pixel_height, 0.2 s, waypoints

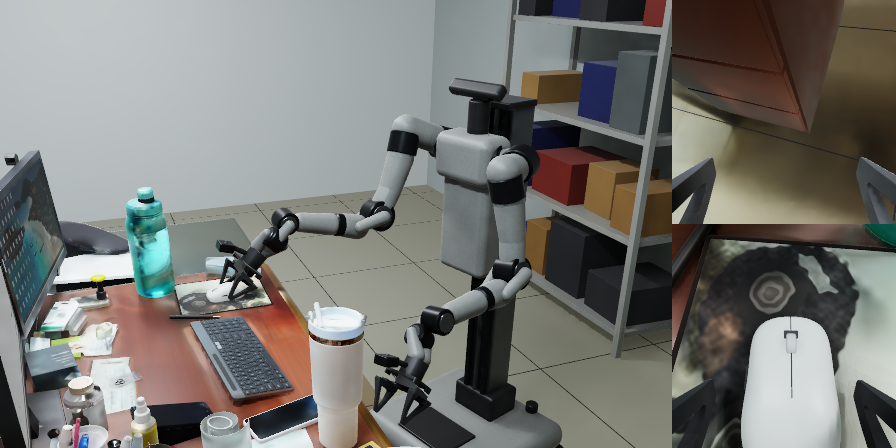R -295 804 1685, -64 71 -29, -40 1 91, 88. L 124 931 1304, -49 67 -55, -60 20 77, 89. Base. Camera 828, 0 34 94, 100 0 0

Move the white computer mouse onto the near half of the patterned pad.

R227288025502501501502 B500500500
